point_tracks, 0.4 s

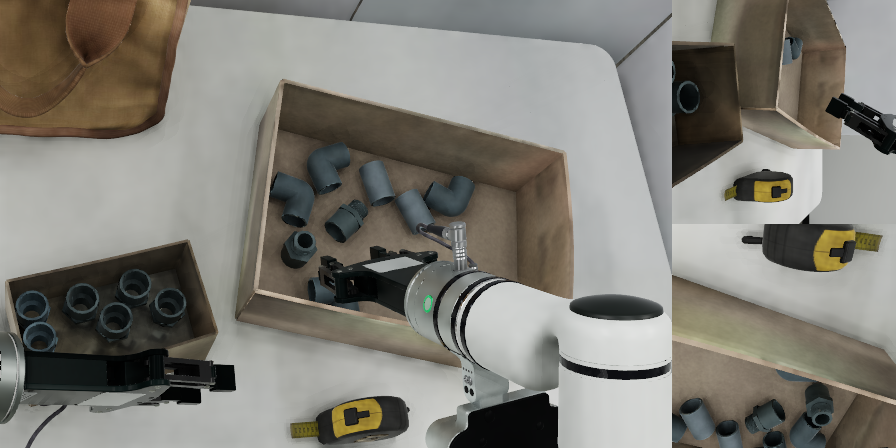R 18 34 795, -40 -14 91, -91 17 -37, 40. L -98 115 677, 76 14 64, 64 -33 -69, 38. Camera 855, 29 -37 -88
0: (426.5, 293.2, 0.686)
1: (389.2, 257.8, 0.806)
2: (324.2, 271.0, 0.783)
10: (36.2, 378.6, 0.600)
11: (220.6, 375.7, 0.656)
12: (176.1, 393.5, 0.697)

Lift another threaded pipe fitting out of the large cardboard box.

0: (423.0, 290.5, 0.692)
1: (386.3, 255.8, 0.812)
2: (322.2, 268.7, 0.790)
10: (34.9, 384.0, 0.600)
11: (220.8, 379.2, 0.654)
12: (177.4, 397.8, 0.695)
